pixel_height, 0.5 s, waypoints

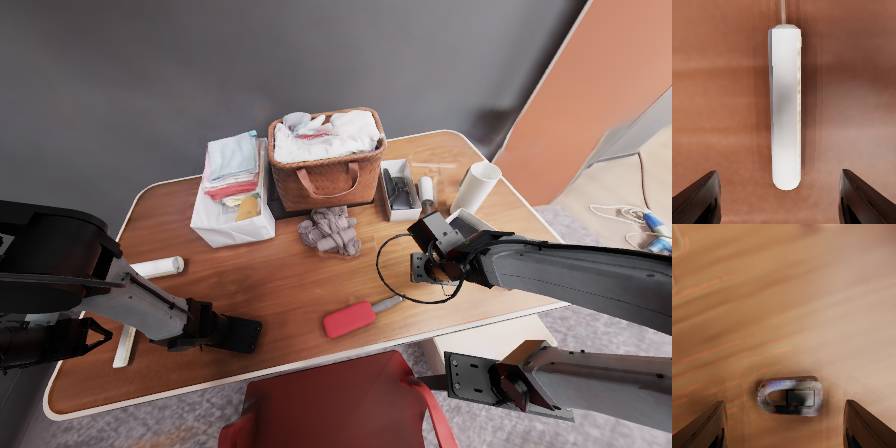R 188 553 235, 4 94 34, 99 0 -12, 57. L -558 476 75, -5 98 21, 98 1 18, 59. Camera 579, -7 81 58, 100 8 0

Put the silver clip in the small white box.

R425271015500499501501 L086340110497500500501
